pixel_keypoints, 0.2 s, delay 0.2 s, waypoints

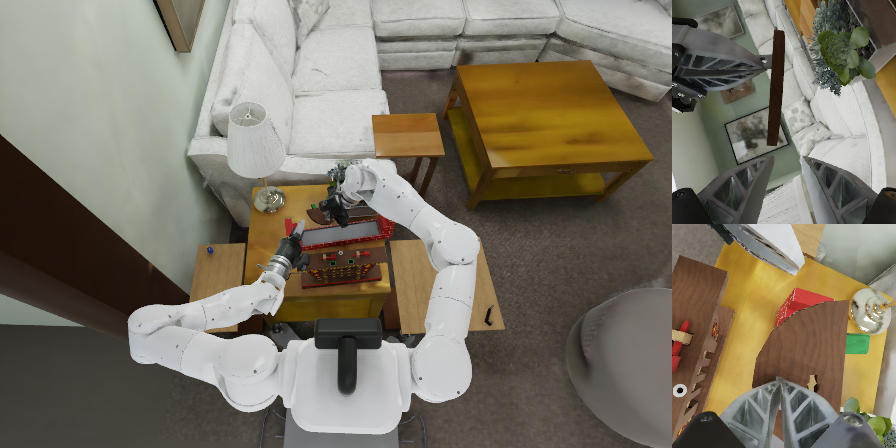R -23 -27 1247, -39 37 84, -32 -91 25, 5. L -123 1 1229, 33 -76 55, -35 45 83, 21. Camera 1389, -1 -50 -87

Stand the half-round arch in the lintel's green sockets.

R497465504485489504483484501 L450545505462505499465500506
